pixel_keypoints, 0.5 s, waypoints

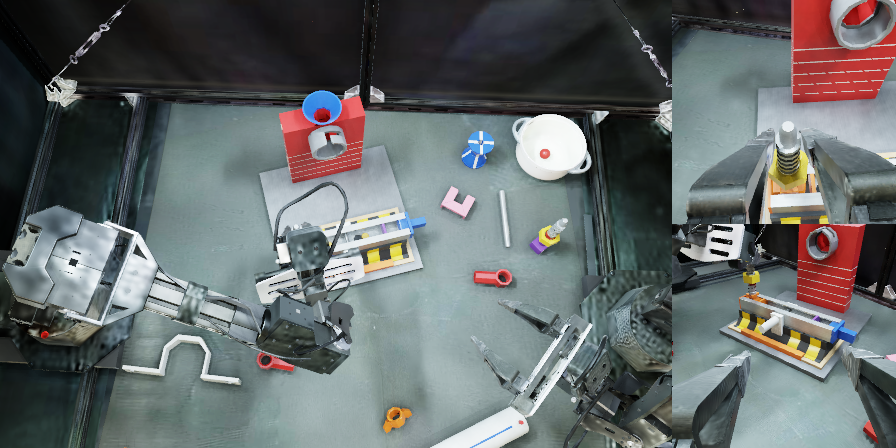R 218 139 782, -77 -57 28, 64 -73 24, 60. L -59 10 850, -23 -70 68, 97 -24 9, 16. Camera 943, 0 -36 -93

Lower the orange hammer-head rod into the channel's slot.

R730731500638681500670615500 L479603500470508499457513501
